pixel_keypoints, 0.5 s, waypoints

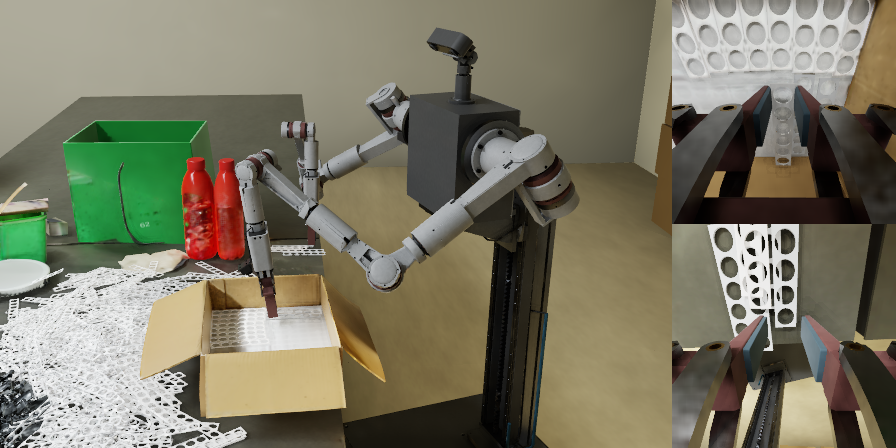R -70 42 2243, 0 96 26, 3 -26 96, 31. L -141 185 1683, 14 92 36, -12 -34 93, 20. Camera 839, 0 -94 -34

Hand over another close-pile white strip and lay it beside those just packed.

R476463500476526498477518502 L428555501436623499437633503
